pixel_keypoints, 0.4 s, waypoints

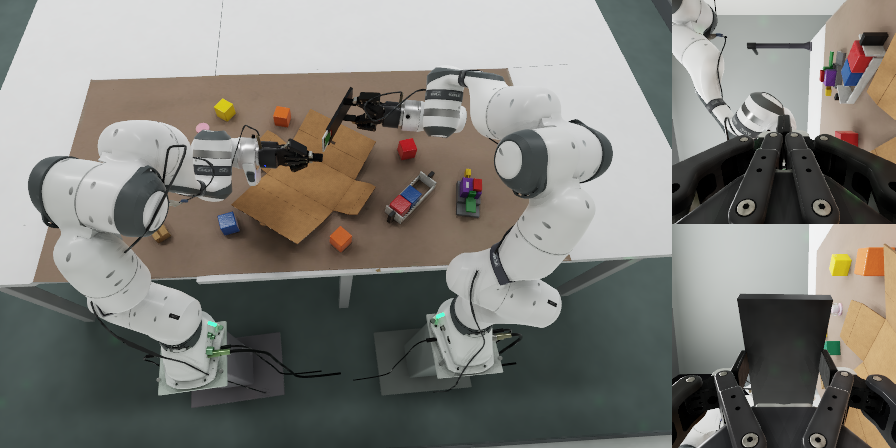R 28 -341 1171, -99 -12 6, 0 43 90, 67. L -50 -187 1100, 100 6 -2, 0 43 90, 1. Camera 1111, 1 -43 -90

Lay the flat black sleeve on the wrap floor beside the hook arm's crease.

R549337500510322516509338485 L440397499483401495482398502
